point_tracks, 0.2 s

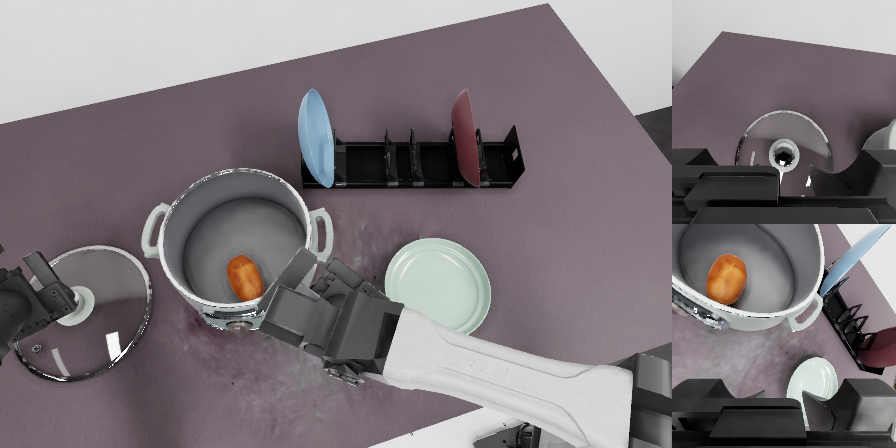R 38 134 644, -3 -14 99, 61 -78 -9, 55. L -462 132 661, -33 -24 91, 87 -44 20, 74. Camera 776, 0 -42 -91
0: (368.6, 343.2, 0.525)
1: (345.3, 328.8, 0.647)
2: (375.3, 291.6, 0.640)
10: (18.9, 344.6, 0.552)
11: (75.9, 292.4, 0.671)
12: (16.1, 320.8, 0.652)

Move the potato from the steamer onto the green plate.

0: (345.0, 321.5, 0.513)
1: (313.6, 322.0, 0.629)
2: (353.9, 281.2, 0.635)
10: (2.3, 355.3, 0.511)
11: (66.2, 298.6, 0.631)
12: (2.7, 329.5, 0.612)
